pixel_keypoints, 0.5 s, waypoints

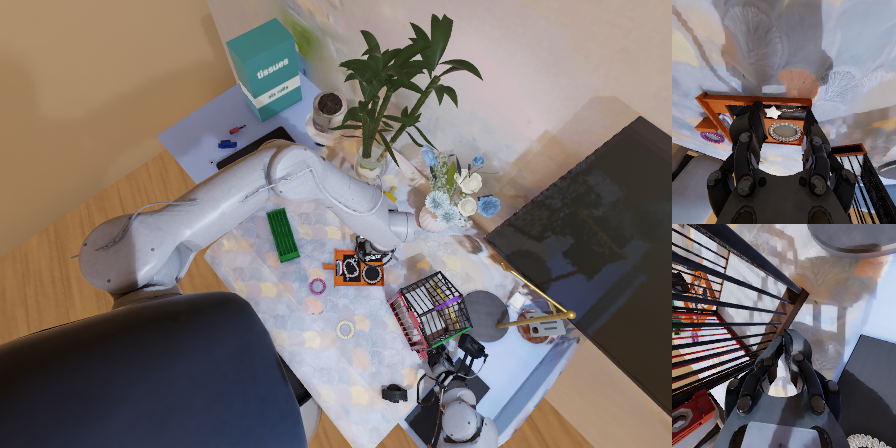R 278 348 941, -5 -40 91, 74 59 31, 0. L 114 95 1030, -9 35 93, 100 4 8, 52. Camera 1020, 0 -36 -93

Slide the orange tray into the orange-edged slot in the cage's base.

R612734500594679500599684500 L538523464539541468523546466
